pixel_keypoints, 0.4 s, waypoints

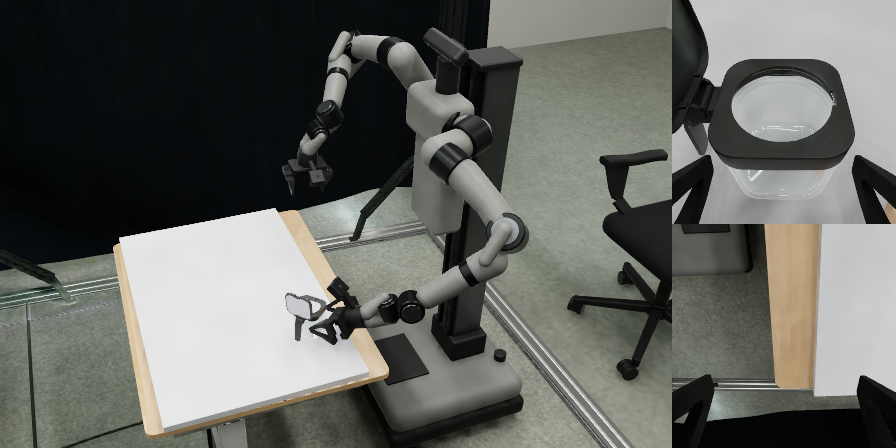R -86 -103 2064, -4 82 58, -95 16 -29, 89. L -36 242 1770, -82 12 56, 44 -50 74, 89. Camera 1249, 0 -83 -56

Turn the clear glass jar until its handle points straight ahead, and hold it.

R472396500488445499455452501 L517638509488623508468661509
